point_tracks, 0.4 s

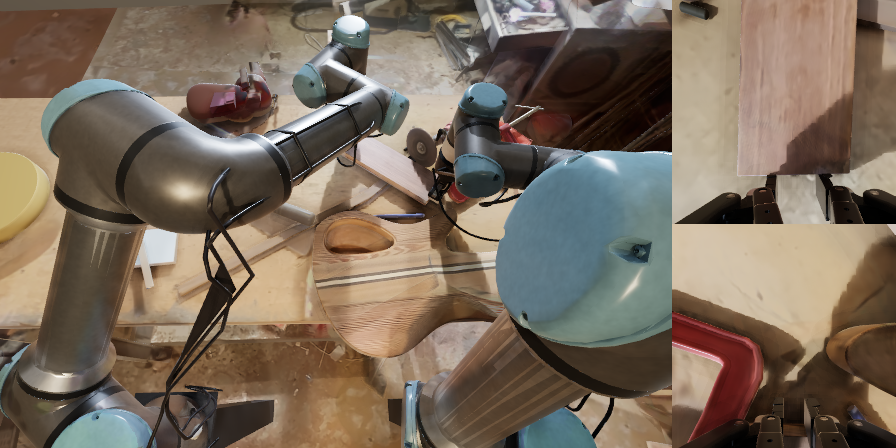R 257 -69 853, 0 47 88, -59 71 -38, 20. L 27 -237 934, -1 46 89, -56 73 -39, 35. Camera 757, 1 -45 -90
0: (451.7, 167.7, 0.747)
1: (440.9, 191.4, 0.860)
2: (433.4, 202.3, 0.845)
10: (347.7, 105.5, 0.827)
11: (340.3, 145.2, 0.923)
12: (351.1, 132.5, 0.944)

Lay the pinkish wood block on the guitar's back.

0: (451.5, 167.2, 0.746)
1: (440.4, 190.7, 0.860)
2: (432.8, 201.3, 0.845)
10: (348.7, 106.5, 0.828)
11: (341.2, 146.1, 0.924)
12: (352.0, 133.5, 0.945)
